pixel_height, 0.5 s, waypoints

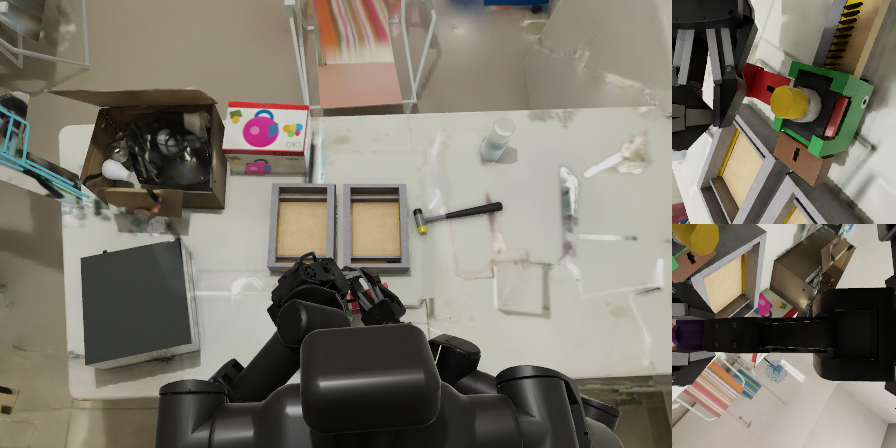R 35 1162 280, -52 4 86, 67 -60 43, 26. L 19 1140 277, 53 80 28, -52 4 85, 0. Camera 1308, -1 94 33, 100 1 0

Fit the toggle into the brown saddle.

R354277157491498512474 L345278189499500500500
